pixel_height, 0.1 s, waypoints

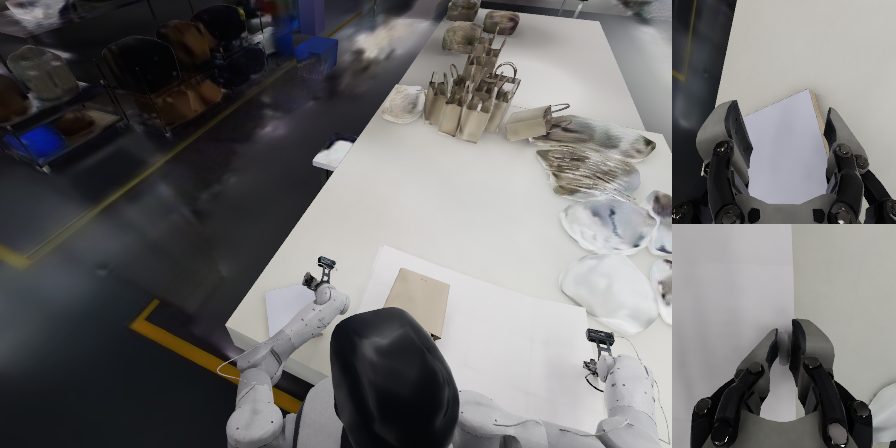R 899 1117 321, 40 86 33, 89 -27 -38, 9. L -97 1132 676, -36 60 72, 85 53 -1, 69. Camera 1230, 0 75 66, 100 0 0

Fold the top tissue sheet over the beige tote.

R595358163500500499491 L313280098501501500501
